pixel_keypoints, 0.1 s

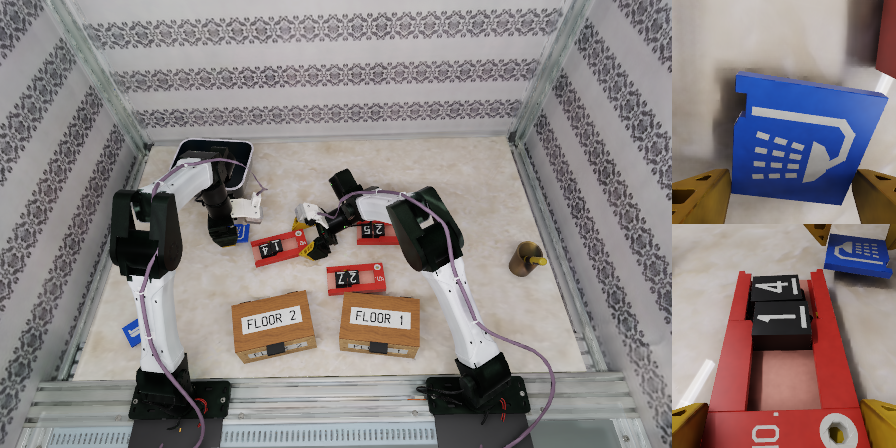R -92 44 1032, -85 46 23, -28 -79 54, 70. L -277 20 1042, 1 59 81, 20 79 -58, 58. Camera 893, -3 -56 -83

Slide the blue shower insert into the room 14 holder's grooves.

R504493500468544503460507497 L370478456386535469382503460
